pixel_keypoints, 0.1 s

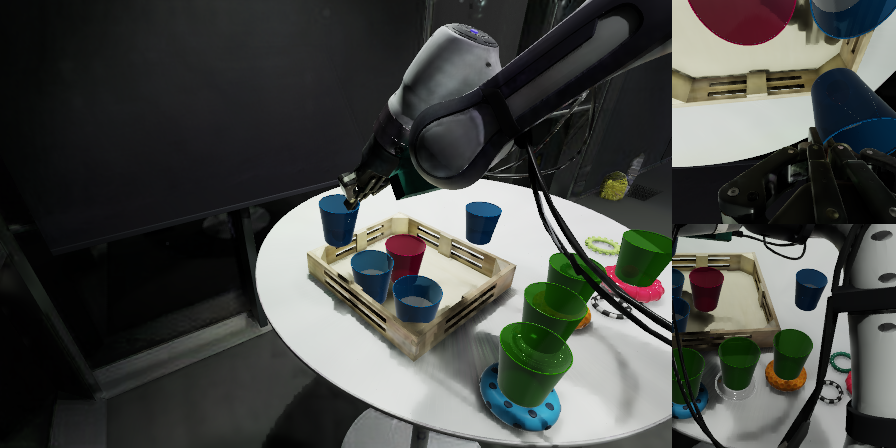R 33 -40 664, -39 57 72, -79 20 -58, 6. Camera 448, -4 -87 -49

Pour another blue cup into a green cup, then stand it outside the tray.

R551406482525472480518474484
